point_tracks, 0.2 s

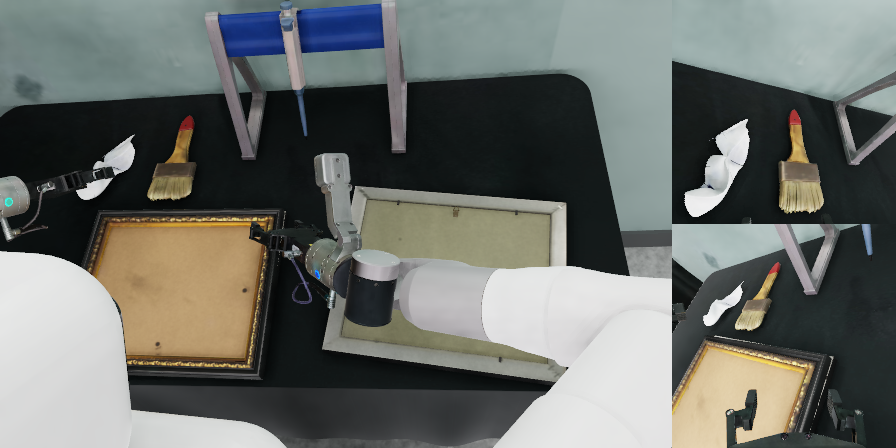R -89 7 932, -53 -29 80, 84 -4 54, 68. L -409 -75 1000, 46 -24 86, 84 -21 -51, 68. Camera 875, -14 -51 -85
0: (317.3, 253.9, 0.836)
1: (252.8, 229.9, 0.909)
2: (303.4, 227.6, 0.956)
10: (27.2, 192.9, 0.897)
11: (108.7, 172.3, 0.977)
12: (75.4, 185.3, 1.022)

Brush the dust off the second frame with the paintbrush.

0: (321.2, 253.6, 0.831)
1: (254.0, 232.3, 0.901)
2: (304.7, 226.4, 0.950)
10: (45.5, 180.3, 0.900)
11: (124.9, 162.4, 0.984)
12: (88.6, 174.2, 1.026)
